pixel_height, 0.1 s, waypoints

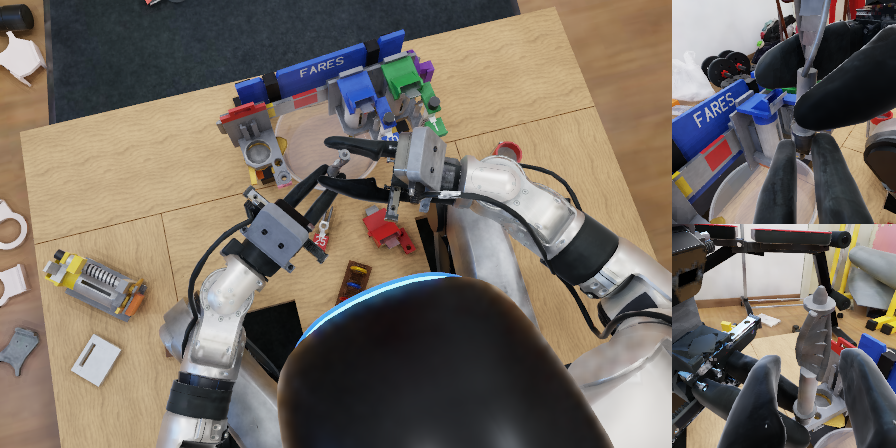R -3 518 185, -98 4 18, 17 -7 98, 32. L -10 556 180, 62 2 78, 76 20 -61, 9. Camera 942, 0 97 22, 100 0 0

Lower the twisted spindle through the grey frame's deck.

R333164426500500500499 L327179386500500500491
